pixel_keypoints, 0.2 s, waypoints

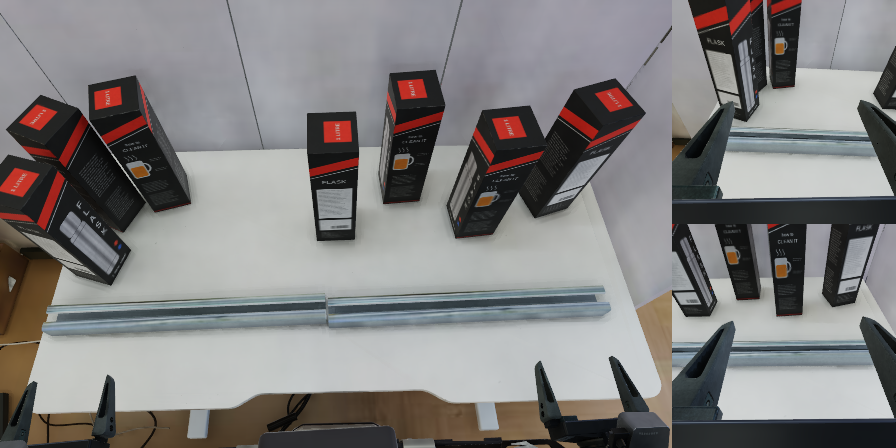R 323 194 606, -6 -84 55, 100 -5 2, 97. L -345 215 589, -8 -85 53, 100 -10 0, 97. Camera 891, -1 -49 -87

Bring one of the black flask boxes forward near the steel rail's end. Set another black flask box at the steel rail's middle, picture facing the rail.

R786825456701680473790672472 L201856464277697482186708481
